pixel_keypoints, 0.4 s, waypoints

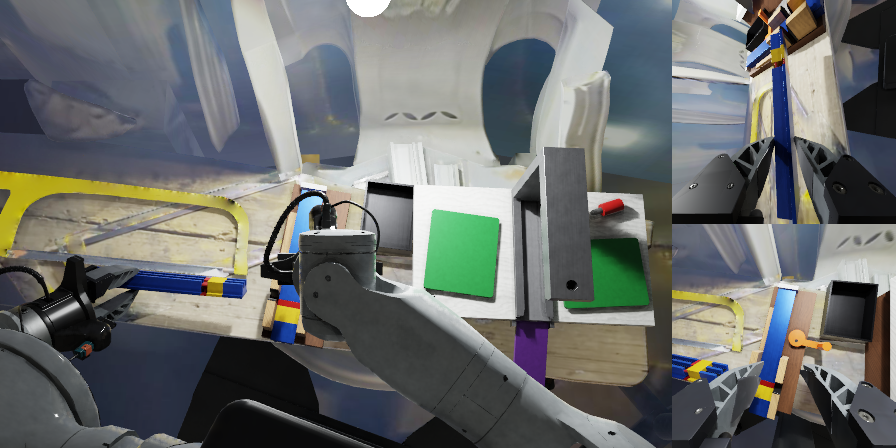R -29 62 912, -12 0 99, 99 1 12, 50. L -289 82 945, 51 -31 80, -11 90 42, 23. Camera 992, 0 -29 -96

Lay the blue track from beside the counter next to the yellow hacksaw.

R466580523446558524491564517 L222645526291600518291582529
